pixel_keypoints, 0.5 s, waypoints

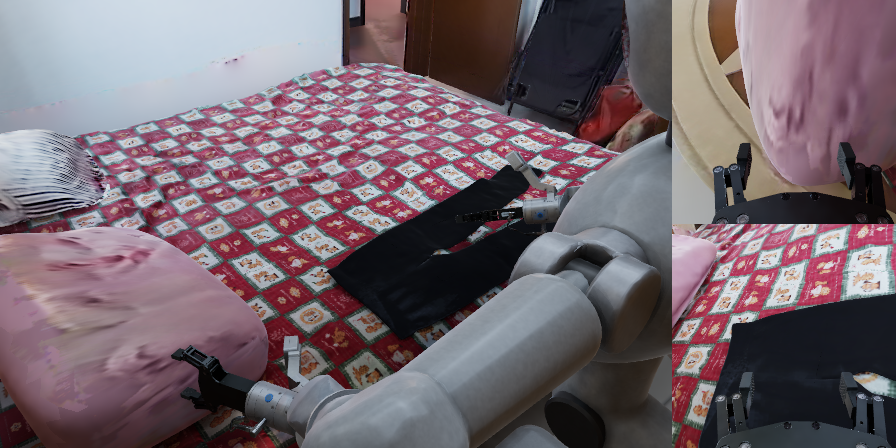R 311 -14 1264, -85 10 52, 52 -6 85, 69. L -237 240 844, -89 -14 44, 6 91 41, 69. Camera 880, 0 -83 -56

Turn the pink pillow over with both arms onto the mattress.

R651541485594535468602545474 L390848496334834497331767503
